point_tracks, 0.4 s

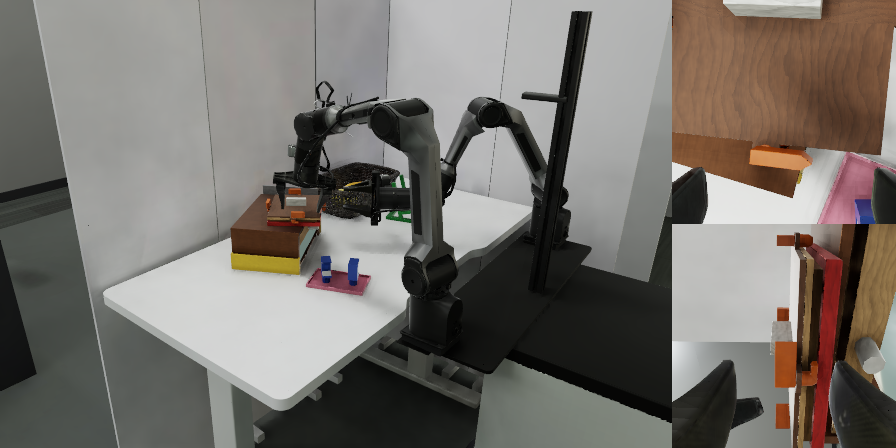R 30 -67 1435, -100 -1 1, -1 92 39, 45. L -82 -46 1309, -15 74 65, 99 10 11, 76. Camera 636, 1 -92 -38
0: (394.2, 198.7, 1.434)
1: (347.9, 186.1, 1.423)
2: (347.5, 209.8, 1.448)
10: (306.9, 162.7, 1.231)
11: (321.5, 206.4, 1.315)
12: (280.8, 202.3, 1.304)

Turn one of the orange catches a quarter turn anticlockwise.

0: (394.2, 198.7, 1.434)
1: (347.9, 185.9, 1.423)
2: (347.5, 209.9, 1.448)
10: (308.9, 161.9, 1.219)
11: (321.5, 207.2, 1.301)
12: (280.2, 201.8, 1.288)
